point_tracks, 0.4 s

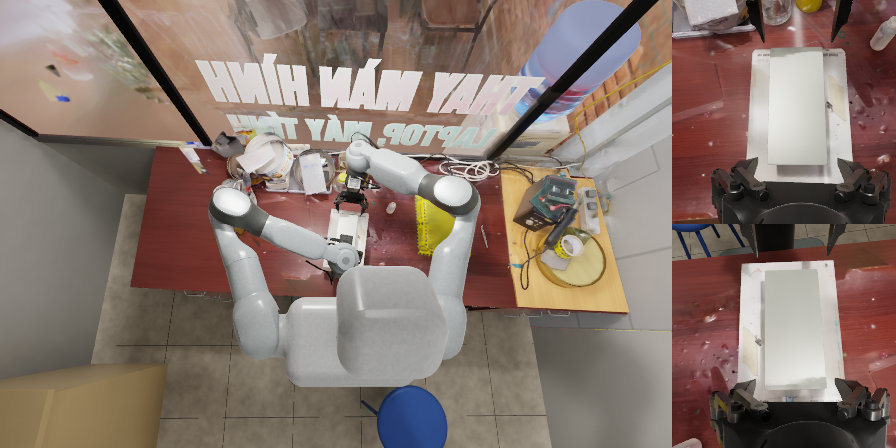R 55 -42 1289, -6 59 80, -99 -14 2, 89. L 32 105 1233, 3 -3 100, 99 13 -3, 89. Camera 1413, 1 -29 -96
0: (352.7, 193.6, 1.193)
1: (362.9, 215.4, 1.288)
2: (336.1, 211.6, 1.291)
10: (344.2, 255.1, 1.113)
11: (358.4, 253.1, 1.231)
12: (330.3, 249.2, 1.234)

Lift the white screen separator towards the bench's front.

0: (351.8, 195.8, 1.204)
1: (362.2, 217.3, 1.298)
2: (335.6, 213.6, 1.301)
10: (344.3, 254.5, 1.125)
11: (358.3, 252.5, 1.243)
12: (330.6, 248.7, 1.246)
